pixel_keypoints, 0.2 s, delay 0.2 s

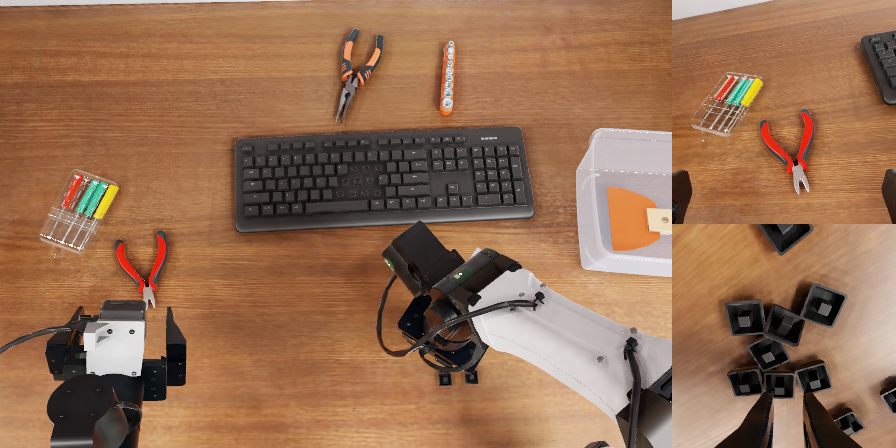R 129 152 870, -2 36 93, 83 53 -19, 16. L -242 108 774, -12 -68 72, 98 3 20, 94. Camera 897, 1 -36 -93

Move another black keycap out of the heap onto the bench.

R614641501584659502609685501 L279777500344640500237639499
